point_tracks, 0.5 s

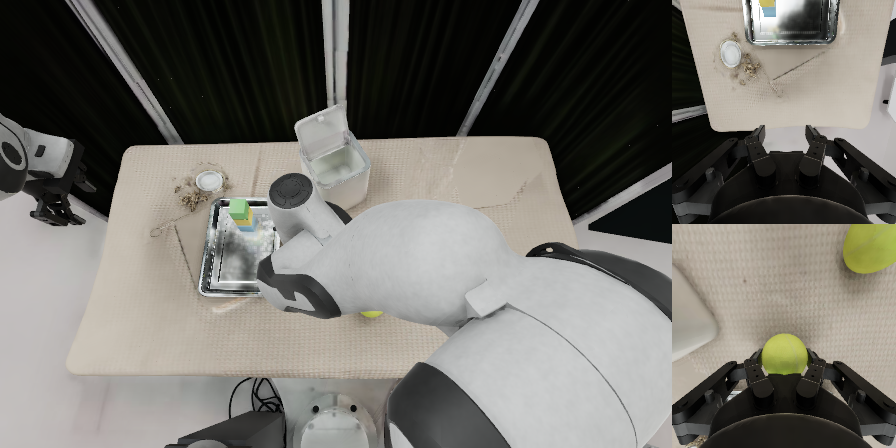R -66 76 858, 1 39 92, -2 92 -39, 64. L -511 -41 729, 1 39 92, -2 92 -39, 64. Camera 853, -1 -39 -92
0: (303.2, 238.1, 0.748)
1: (308.8, 239.5, 0.874)
2: (307.2, 273.4, 0.841)
10: (36.5, 172.8, 0.618)
11: (76.3, 222.7, 0.713)
12: (88.6, 185.3, 0.745)

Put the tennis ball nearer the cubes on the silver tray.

0: (271.0, 229.1, 0.676)
1: (280.6, 240.6, 0.795)
2: (281.1, 259.7, 0.777)
10: (36.3, 172.8, 0.618)
11: (76.2, 222.7, 0.713)
12: (88.5, 185.4, 0.745)
